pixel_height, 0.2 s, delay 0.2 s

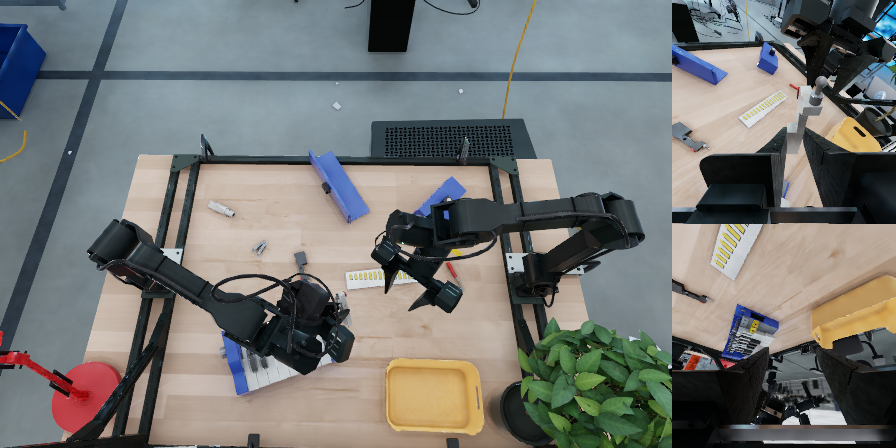R 119 825 212, -37 81 -45, 78 1 -62, 54. L -2 827 187, 71 57 41, 66 -35 -66, 17. Camera 1013, -1 91 42, 100 2 0

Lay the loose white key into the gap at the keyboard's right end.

R400298188500500500501 L343318136457490517485
